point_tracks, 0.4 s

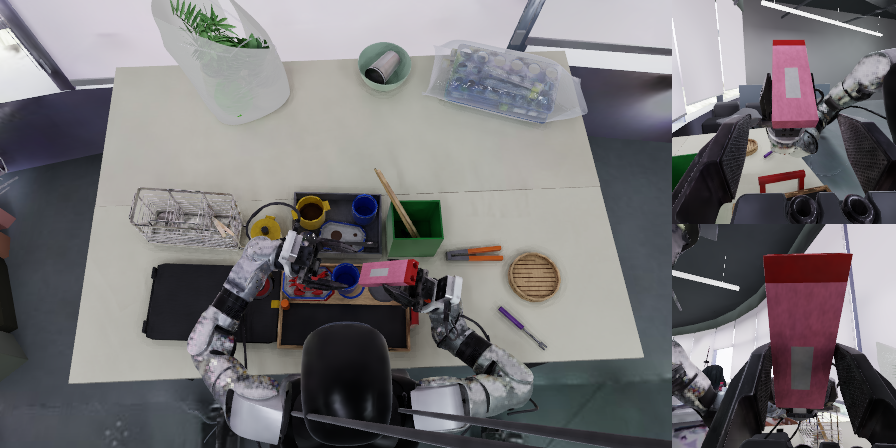R 91 88 884, -69 -42 -58, 24 -90 37, 40. L 17 79 912, 93 13 -33, -25 90 -36, 61. Camera 1103, 0 -37 -93
0: (430.1, 299.1, 0.954)
1: (385.7, 291.9, 0.873)
2: (392.6, 259.4, 0.895)
10: (284.5, 258.1, 0.952)
11: (339.8, 289.9, 0.897)
12: (351.0, 247.3, 0.926)

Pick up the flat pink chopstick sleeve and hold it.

0: (430.2, 299.1, 0.954)
1: (388.1, 280.9, 0.880)
2: (390.4, 270.0, 0.888)
10: (301.0, 262.4, 0.942)
11: (358.0, 294.2, 0.886)
12: (368.5, 251.5, 0.916)
